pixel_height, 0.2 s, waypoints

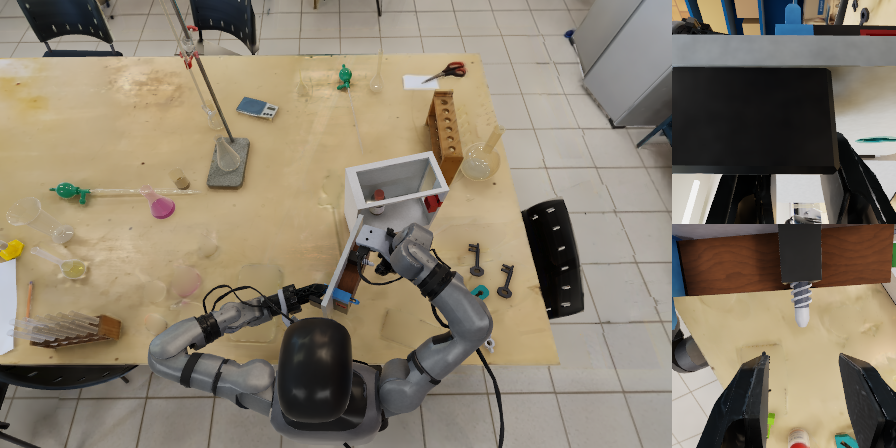R 100 773 281, -24 97 9, 43 2 90, 39. L -38 815 231, 95 0 32, 0 100 0, 22. Camera 1024, -1 90 44, 100 1 0

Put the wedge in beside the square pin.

R399280207495501495501 L323289210500500500488
